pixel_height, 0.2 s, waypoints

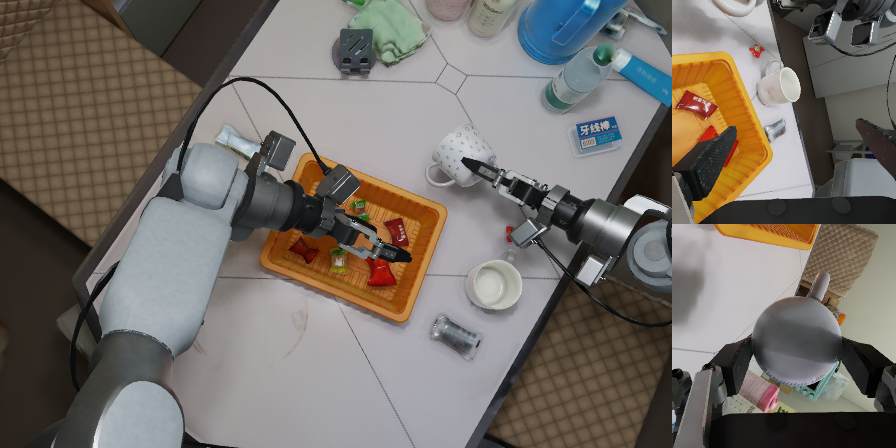R 232 954 222, -75 39 54, -50 -86 -9, 73. L 106 923 93, 82 52 -23, 38 -81 -45, 100. Camera 1110, 2 99 13, 100 -2 0

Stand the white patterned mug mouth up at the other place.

R472168157514490500489 L390230188495484492501
